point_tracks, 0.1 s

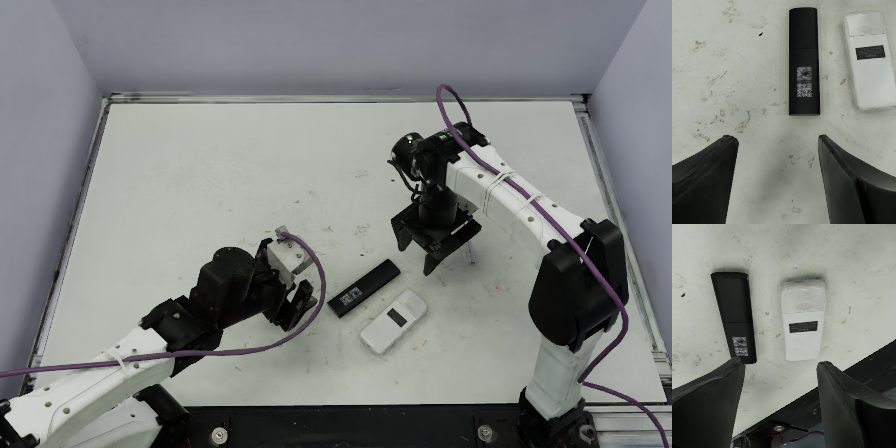R 143 53 917, 9 53 84, 63 62 -47, 53. L -60 105 893, 69 -23 69, 63 67 -40, 62. Camera 947, 0 -51 -86
0: (421.6, 217.0, 0.816)
1: (404.3, 241.3, 0.934)
2: (433.8, 268.8, 0.900)
10: (242.8, 311.2, 0.811)
11: (315.4, 304.1, 0.877)
12: (286.0, 269.2, 0.910)

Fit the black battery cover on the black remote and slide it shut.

done
